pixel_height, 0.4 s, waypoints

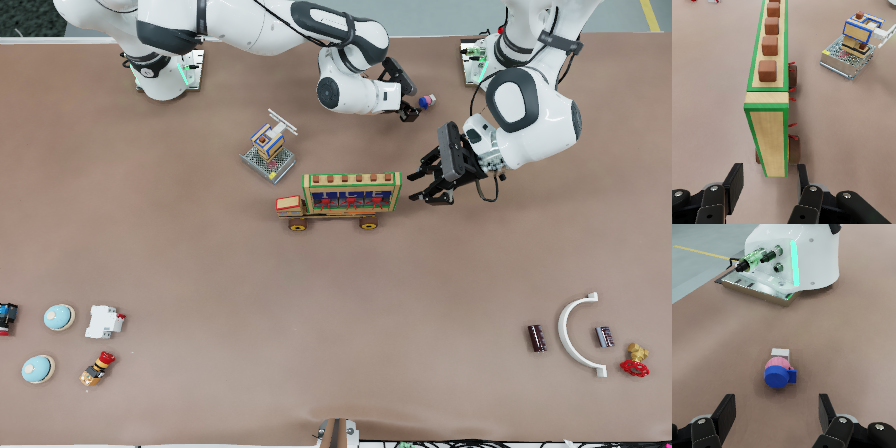R 203 982 746, 67 63 40, 50 1 -86, 72. L 167 856 410, -70 72 -2, -2 0 100, 48. Camera 1038, -2 94 35, 100 2 0

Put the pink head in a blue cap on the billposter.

R414102053501501499499 L414187182500500500499
